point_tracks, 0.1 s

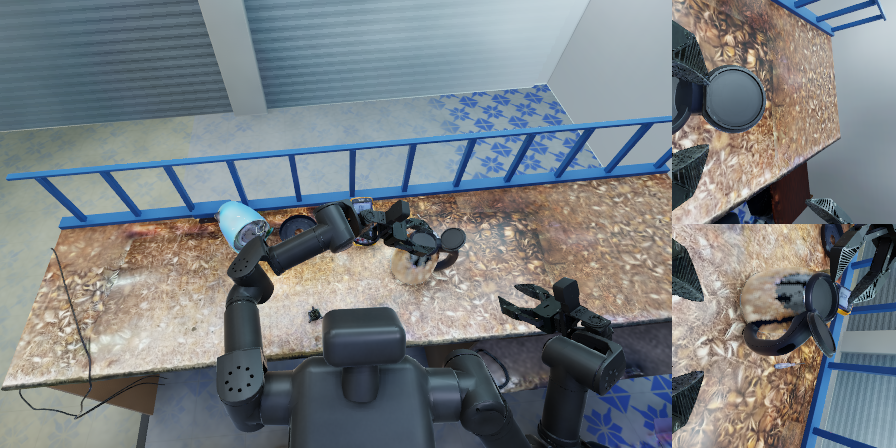R 488 196 1050, -40 -23 89, 86 -44 27, 62. L 300 52 1137, 91 21 37, 0 87 -49, 54. Camera 1226, -3 -56 -83
0: (544.5, 311.4, 0.944)
1: (496.1, 299.7, 1.039)
2: (517.2, 285.7, 1.061)
10: (400.1, 232.8, 1.093)
11: (434.3, 251.5, 1.119)
12: (431.2, 230.2, 1.155)

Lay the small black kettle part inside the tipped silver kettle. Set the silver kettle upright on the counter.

0: (543.4, 308.8, 0.951)
1: (495.0, 298.7, 1.045)
2: (515.3, 284.0, 1.068)
10: (396.8, 233.5, 1.090)
11: (430.2, 253.6, 1.117)
12: (428.2, 232.1, 1.153)
